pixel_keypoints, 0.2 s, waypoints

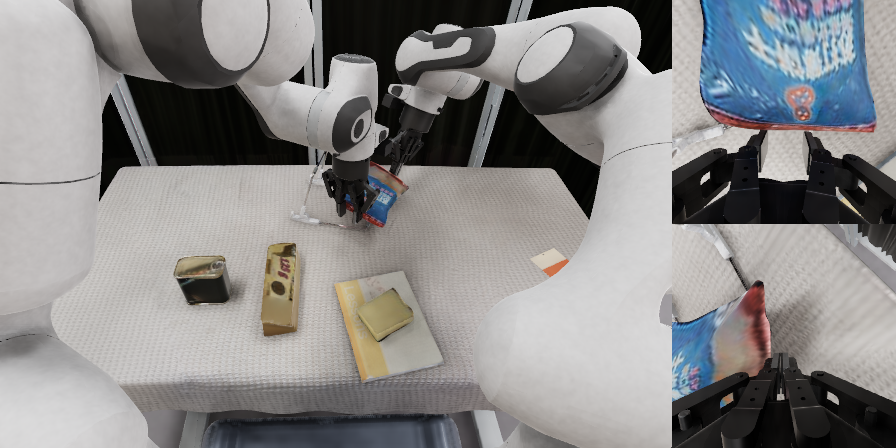R 149 -139 1023, -31 84 45, 67 -14 73, 1. L 29 -26 899, 0 76 65, 79 40 -46, 32. Camera 669, -2 -73 -69

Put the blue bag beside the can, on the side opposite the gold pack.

R577339440553412440557412435 L515393424524473436506461434
